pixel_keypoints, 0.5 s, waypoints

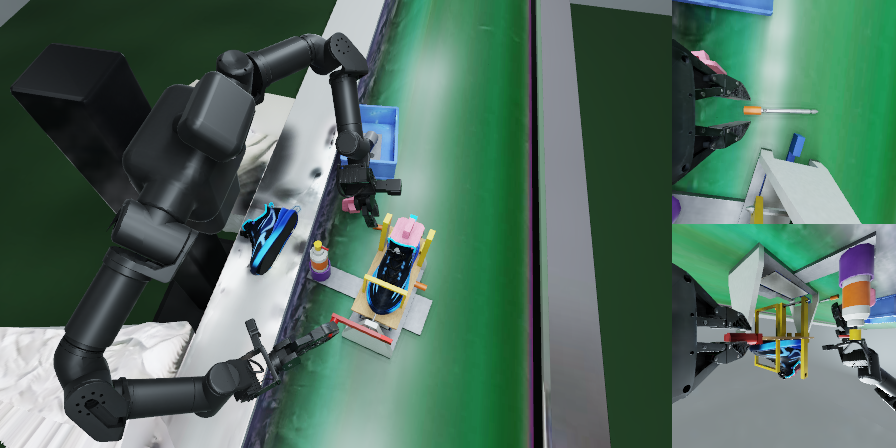R -8 265 1038, 87 -43 25, -1 -52 -85, 20. L 131 -14 1378, 31 53 79, -15 85 -51, 39. Camera 1197, -1 -52 -86

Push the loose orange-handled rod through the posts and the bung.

R456690500497656492497653508 L532475524540516520542491523
